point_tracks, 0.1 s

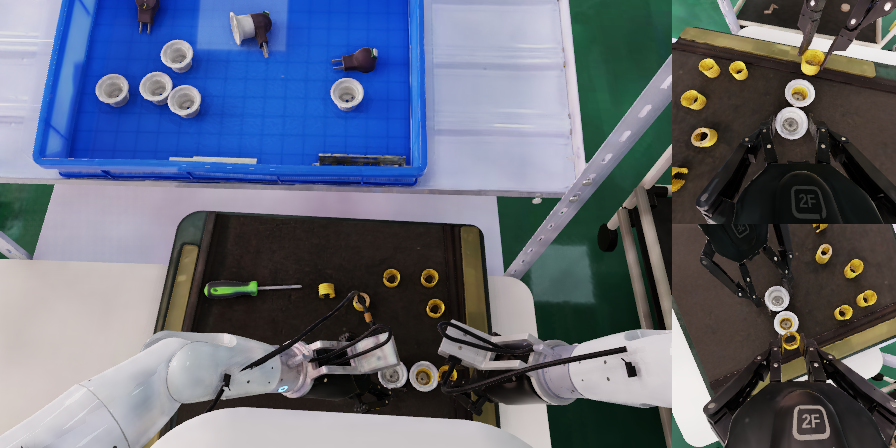R 176 234 915, -37 25 90, 40 -82 40, 23. L 97 247 969, 65 19 73, 22 88 -43, 50. Camera 1033, 0 -43 -90
0: (496.3, 372.2, 0.807)
1: (444.4, 386.8, 0.906)
2: (453.5, 361.1, 0.923)
10: (348.7, 373.2, 0.881)
11: (400.6, 394.8, 0.954)
12: (389.6, 353.3, 0.984)

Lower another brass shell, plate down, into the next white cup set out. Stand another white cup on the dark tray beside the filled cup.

0: (496.2, 372.1, 0.807)
1: (445.7, 383.0, 0.909)
2: (452.1, 364.8, 0.921)
10: (349.2, 373.0, 0.881)
11: (402.3, 399.5, 0.950)
12: (389.2, 348.2, 0.986)
